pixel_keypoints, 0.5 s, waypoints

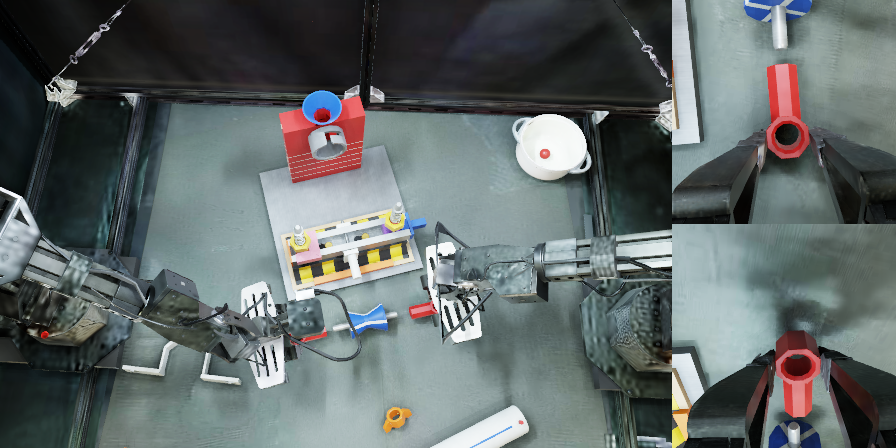R 168 137 928, 1 36 93, 21 91 -35, 26. L -67 184 907, 47 21 86, 22 91 -34, 27. Camera 943, 0 -36 -93

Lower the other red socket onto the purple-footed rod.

R610595497595614492597631502 L415663498461677503458659493
